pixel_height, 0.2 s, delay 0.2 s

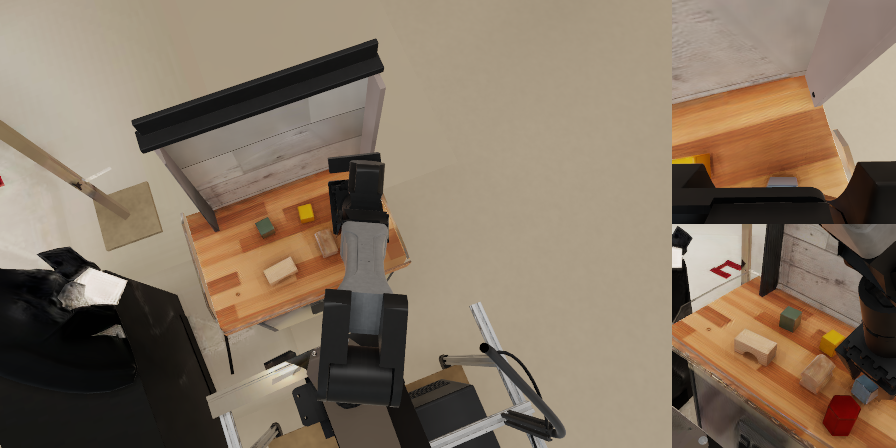R 36 950 270, -7 87 49, 99 1 12, 45. Camera 975, 0 96 27, 100 0 0

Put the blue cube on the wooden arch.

R355221022500501500501
